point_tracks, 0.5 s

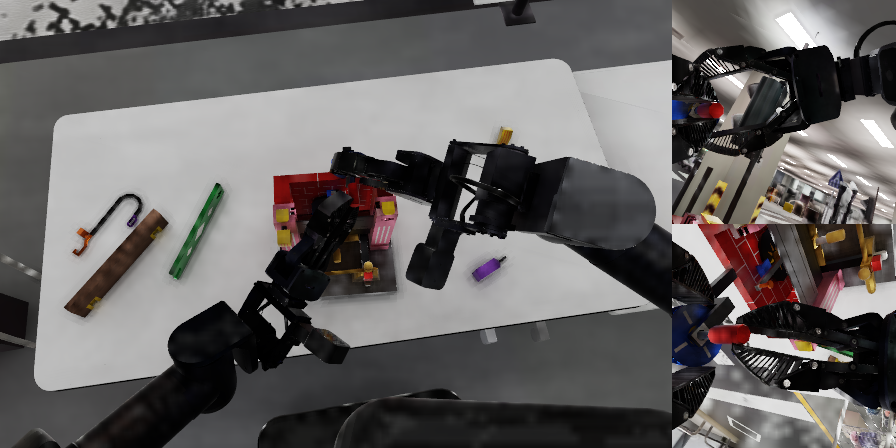R 24 -79 708, -66 -18 73, -71 -19 -68, 55. L 14 -31 700, 54 -84 -6, 50 26 83, 14. Camera 925, 0 -36 -93
0: (415.0, 180.0, 0.621)
1: (368.9, 177.3, 0.734)
2: (334.4, 163.7, 0.683)
10: (302.4, 271.4, 0.707)
11: (351.2, 206.5, 0.714)
12: (340.2, 199.8, 0.686)

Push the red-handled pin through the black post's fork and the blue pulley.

0: (415.1, 179.9, 0.621)
1: (372.3, 178.6, 0.739)
2: (330.6, 162.1, 0.678)
10: (302.5, 271.4, 0.707)
11: (349.1, 205.1, 0.708)
12: (342.5, 201.1, 0.692)
